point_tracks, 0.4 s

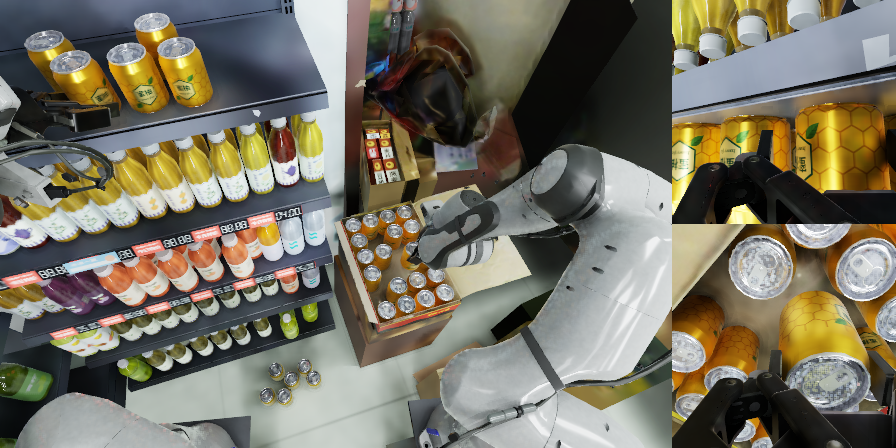R 253 91 1161, -23 44 87, -47 73 -49, 64. L -394 -195 585, 24 -41 88, -96 -25 14, 82. Camera 410, 0 -55 -84
0: (431.7, 237.3, 1.056)
1: (419.3, 242.5, 1.181)
2: (409.9, 262.6, 1.140)
10: (18.8, 115.2, 0.480)
11: (66.9, 97.9, 0.593)
12: (121.2, 110.6, 0.578)

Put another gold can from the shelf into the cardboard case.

0: (430.4, 239.7, 1.071)
1: (416.1, 249.1, 1.186)
2: (411.2, 259.5, 1.165)
10: (20.9, 106.5, 0.486)
11: (67.5, 91.4, 0.598)
12: (119.7, 101.5, 0.584)
